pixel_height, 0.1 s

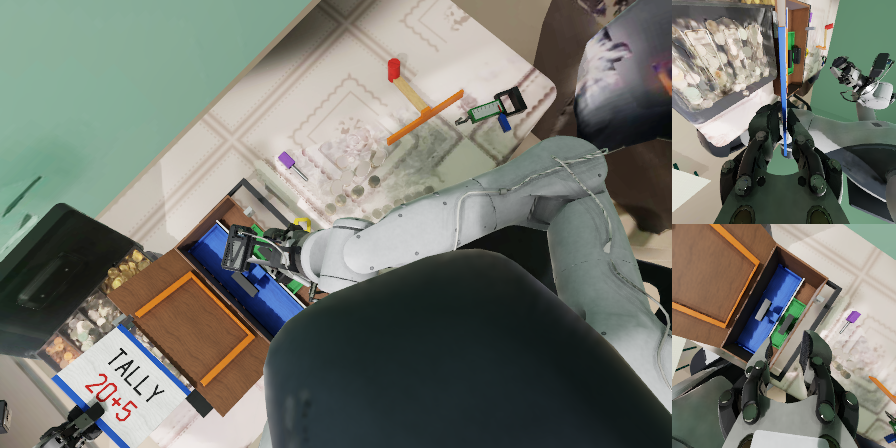R -114 832 81, -57 82 12, 20 0 98, 38. L -396 807 -185, 53 57 62, 40 -82 41, 5. Camera 1054, 0 99 16, 100 0 0

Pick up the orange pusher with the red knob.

R272252222500500500499 L098411244499500500495
